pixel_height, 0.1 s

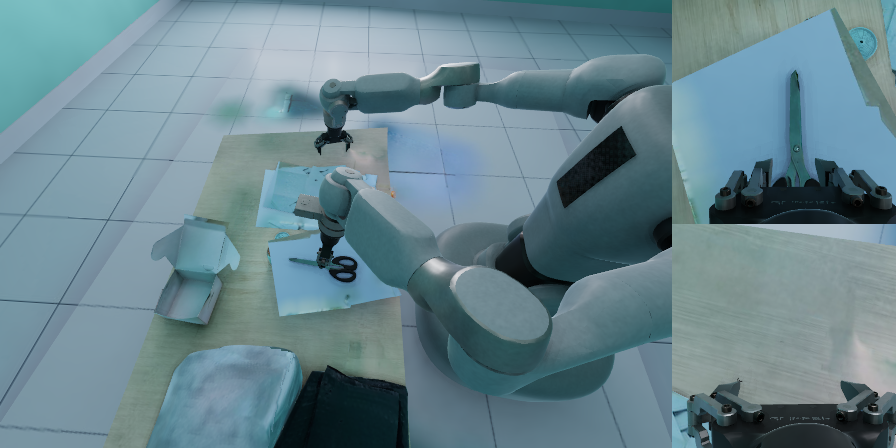R -9 838 907, -3 98 21, 98 -1 20, 98. L -34 758 397, -17 99 3, 19 0 98, 43. Camera 877, 0 83 56, 100 0 0

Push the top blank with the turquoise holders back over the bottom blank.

R333153039500500500501 L327265155500500501501
